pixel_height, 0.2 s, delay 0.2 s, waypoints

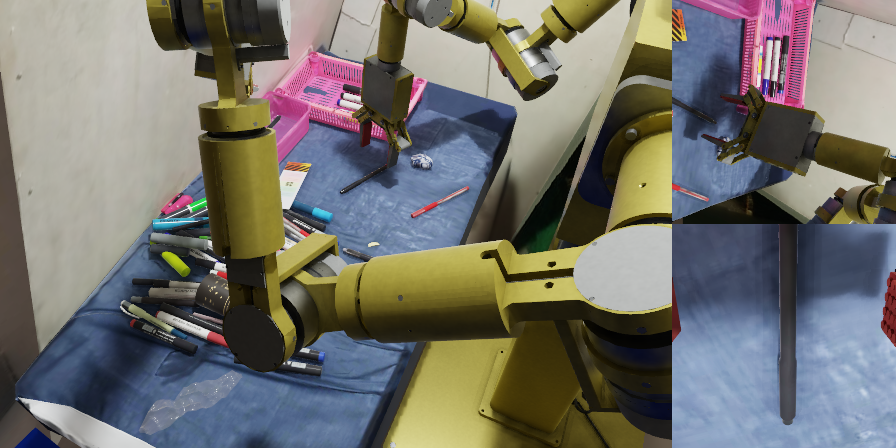R 84 812 932, -5 100 -4, 63 0 -78, 72. L -112 456 730, 6 61 79, 16 -79 60, 82. Camera 865, 0 74 67, 100 0 0

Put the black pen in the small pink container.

R376161041500500500457 L255054409500499501501
